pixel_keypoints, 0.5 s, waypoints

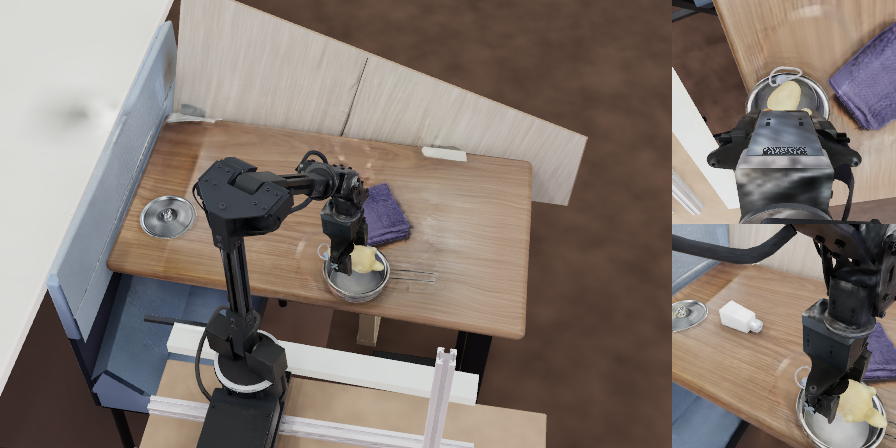R 23 49 1401, 8 67 74, 43 -69 58, 47. Camera 1176, 0 -63 -77

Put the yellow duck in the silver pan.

R509482516505589514525535517
